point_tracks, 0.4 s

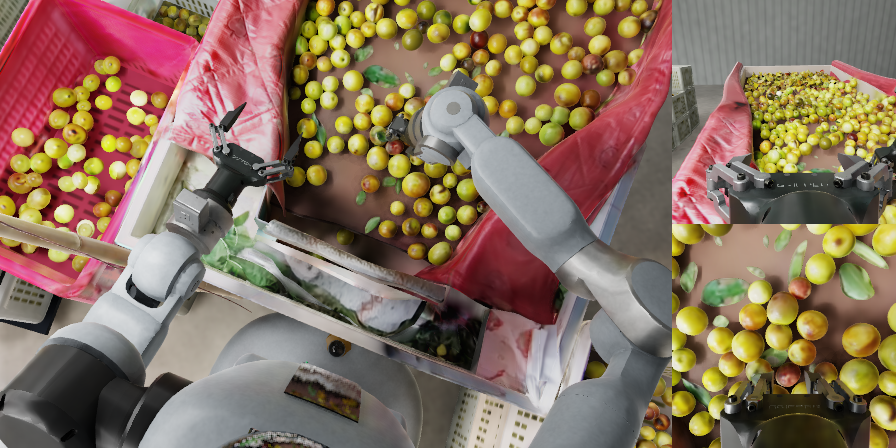R 118 -150 1186, -16 -1 99, 84 52 14, 37. L -97 -169 1006, 47 -79 40, 87 48 -9, 102. Camera 1160, 0 -18 -98
0: (418.0, 135.3, 1.068)
1: (386.9, 135.3, 1.182)
2: (411.9, 151.7, 1.190)
10: (233.9, 174.6, 0.958)
11: (307.9, 135.1, 1.000)
12: (241.3, 99.5, 1.011)

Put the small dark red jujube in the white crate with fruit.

0: (416.2, 137.1, 1.077)
1: (387.6, 138.4, 1.193)
2: (408.4, 151.9, 1.199)
